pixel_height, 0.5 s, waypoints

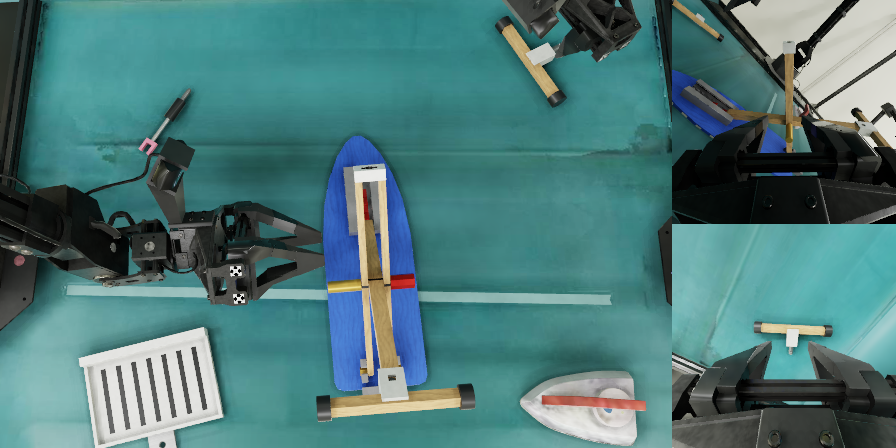R 244 709 432, -11 99 -7, -54 0 84, 41. L -38 681 168, 100 4 7, 7 -76 -65, 41. Camera 799, -1 96 27, 100 1 0

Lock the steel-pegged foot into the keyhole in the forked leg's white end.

R557030068502507494501 L311240127500499497499
